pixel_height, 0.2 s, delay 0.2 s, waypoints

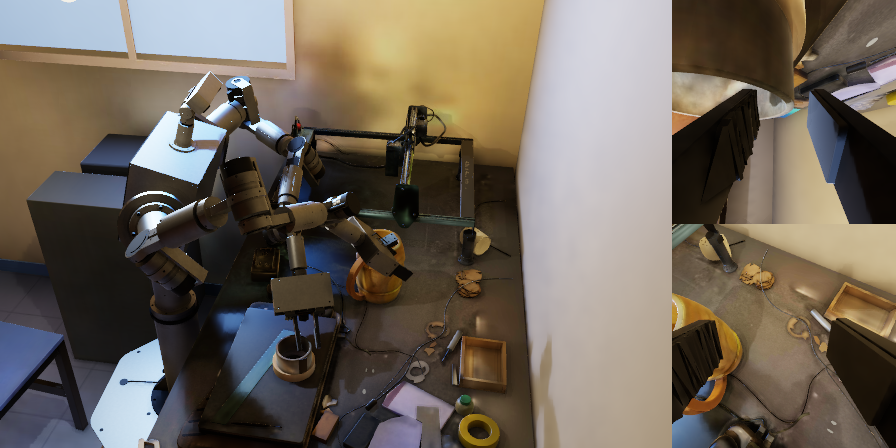R 151 1029 1329, 61 72 34, 41 8 -91, 72. L -65 1146 1174, 14 62 -77, 98 0 18, 35. Camera 1265, 0 56 83, 100 0 0

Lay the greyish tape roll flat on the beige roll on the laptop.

R398264236500500500500 L308335142499500500528
